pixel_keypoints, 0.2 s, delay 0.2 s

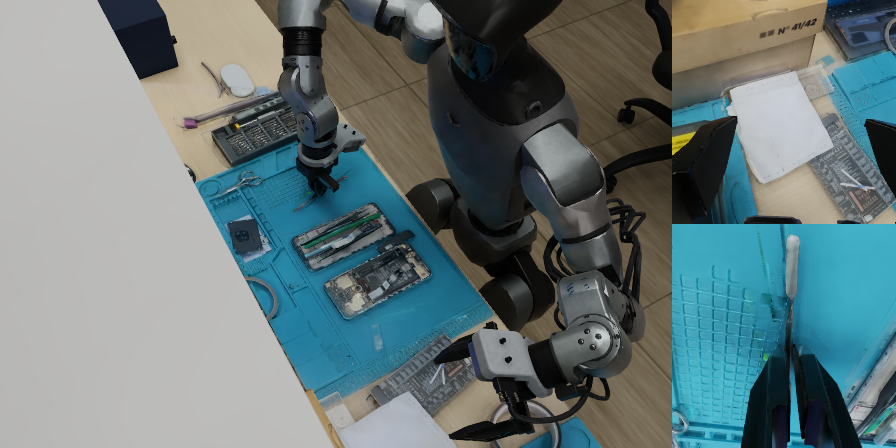R -30 -56 1087, 0 59 81, 66 61 -44, 3. L 130 194 723, -80 40 44, -10 -82 56, 82. Camera 857, 0 -59 -81

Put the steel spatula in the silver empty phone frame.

R483368477481438478488448480 L714707500605692500623822500
